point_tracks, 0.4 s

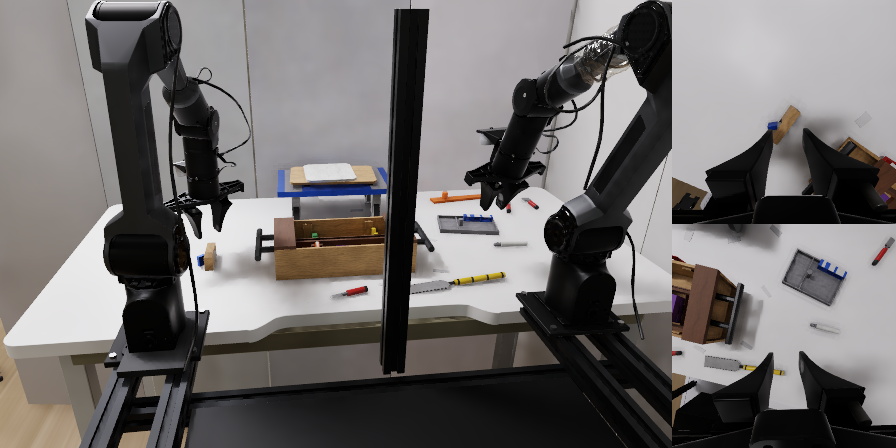R 298 -41 951, -12 74 66, 93 -15 34, 31. L -253 9 978, -6 85 53, 74 -32 60, 37. Camera 475, 0 -92 -40
0: (515.3, 150.1, 0.872)
1: (481.4, 204.6, 0.942)
2: (503.4, 200.9, 0.960)
10: (202.1, 173.5, 0.915)
11: (219.6, 224.0, 0.995)
12: (193.8, 233.3, 0.961)

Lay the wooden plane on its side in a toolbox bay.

0: (515.5, 150.2, 0.872)
1: (481.4, 204.7, 0.942)
2: (503.6, 201.0, 0.960)
10: (201.4, 175.1, 0.912)
11: (221.8, 225.1, 0.992)
12: (193.0, 230.2, 0.973)
